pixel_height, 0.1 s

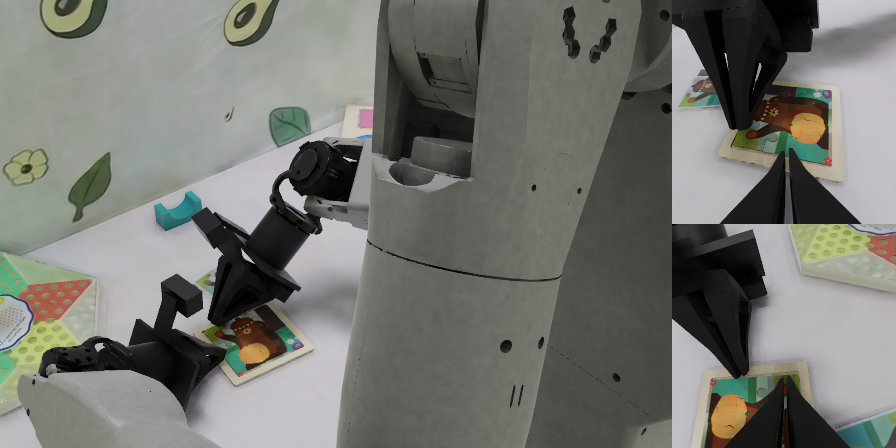R -140 791 860, -61 68 -42, -50 8 86, 3. L -140 806 807, 61 45 65, 73 1 -69, 4. Camera 823, 0 61 80, 100 0 0

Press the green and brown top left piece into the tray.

R218313034500500501515 L216356017500500500515
